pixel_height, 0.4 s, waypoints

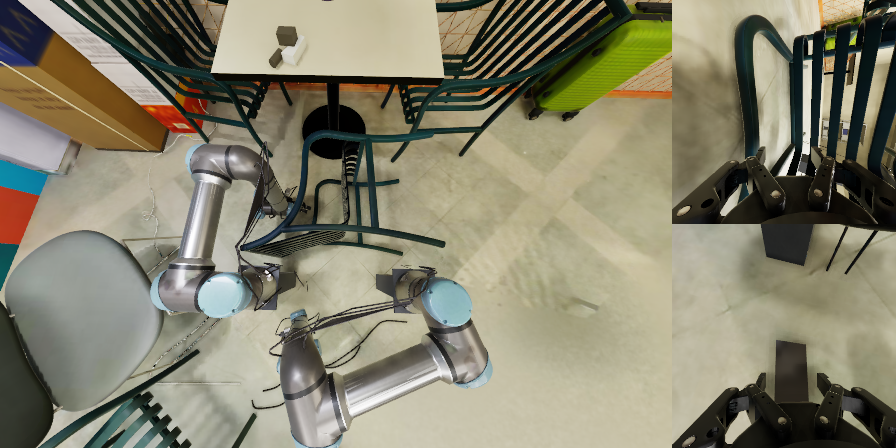R -236 1222 -352, -4 98 18, 97 0 25, 83. L -179 1128 356, 88 42 -22, 42 -91 -4, 75. Camera 1250, -1 97 23, 100 1 0

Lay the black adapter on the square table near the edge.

R297329022500500500499 L308210122500500500499
